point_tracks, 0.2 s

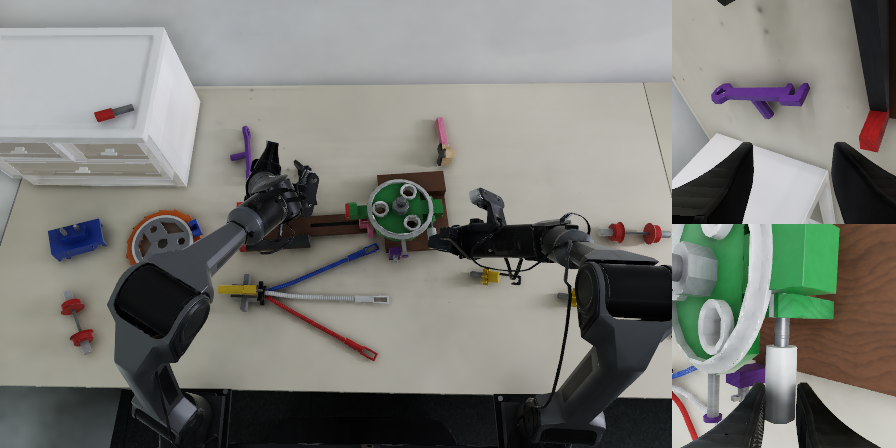R 197 36 975, -69 4 72, 71 23 67, 15. L -150 -80 977, -28 -21 94, -22 96 15, 41. Camera 989, -4 -37 -93
0: (494.9, 241.2, 0.889)
1: (432.6, 240.5, 0.963)
2: (443.1, 244.2, 0.987)
10: (268.5, 191.6, 0.865)
11: (255.7, 197.7, 0.981)
12: (261.9, 167.1, 0.972)

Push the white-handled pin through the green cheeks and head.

0: (495.0, 241.3, 0.889)
1: (434.9, 241.4, 0.969)
2: (440.8, 243.5, 0.982)
10: (246.7, 193.5, 0.863)
11: (239.3, 201.9, 0.981)
12: (237.8, 170.4, 0.970)
